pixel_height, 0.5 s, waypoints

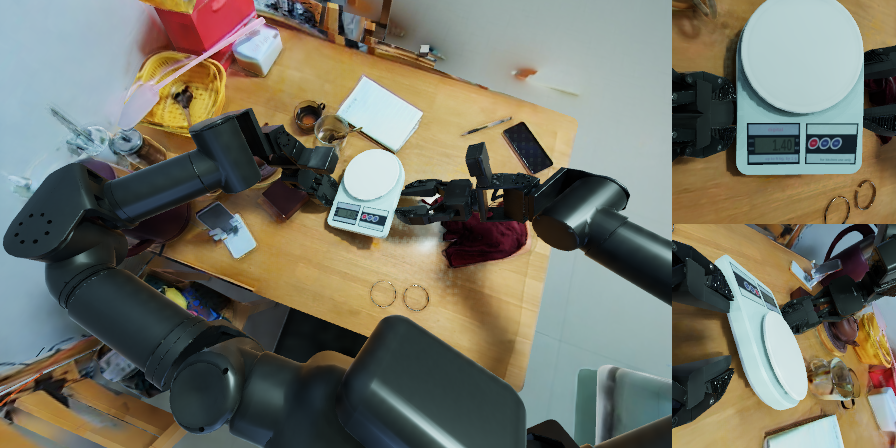R 153 639 196, -82 55 15, 40 36 84, 53. L -19 681 225, 50 85 -18, -33 -1 -94, 0. Camera 700, -1 98 21, 100 1 0

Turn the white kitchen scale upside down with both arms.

R400202061500500500499 L331196019500500500501
